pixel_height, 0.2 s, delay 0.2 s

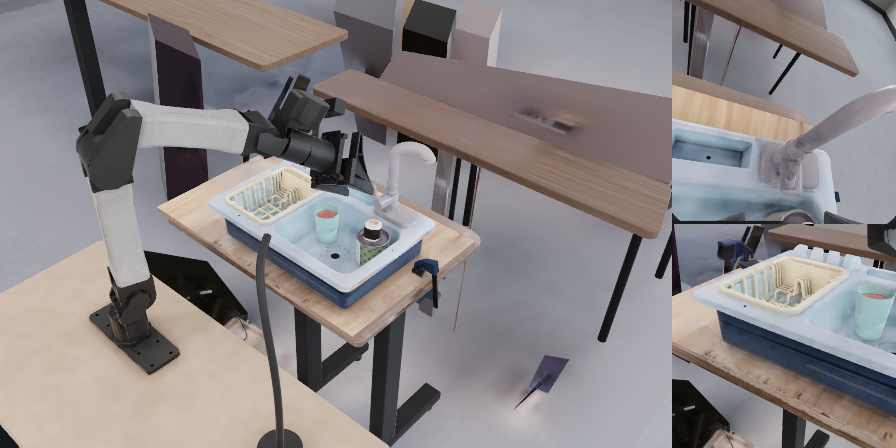R 41 724 1064, 74 55 40, 66 -46 -59, 66. Camera 881, 0 60 80, 100 0 0

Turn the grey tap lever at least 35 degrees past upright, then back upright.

R368189152502500498499
